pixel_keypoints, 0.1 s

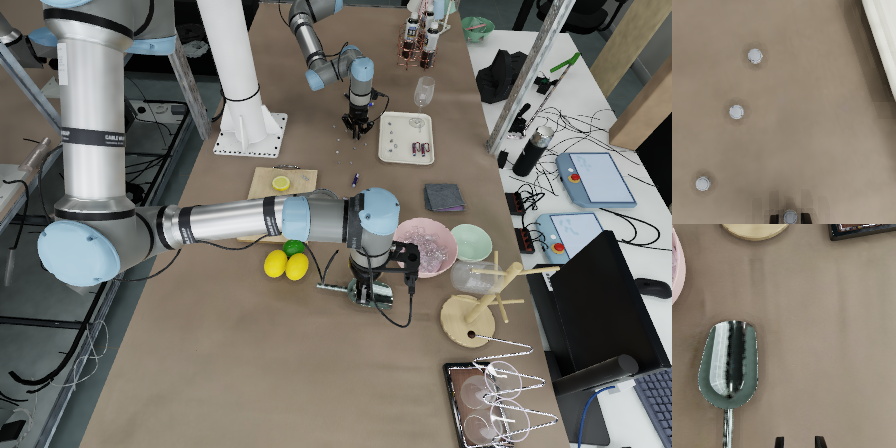R 60 158 817, -3 60 80, -12 79 -60, 24. L 87 -366 1457, 0 56 83, 91 35 -23, 18. Camera 1011, 0 -57 -82

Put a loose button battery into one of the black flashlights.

R531562500526590497525612503 L522334501524371502518369500
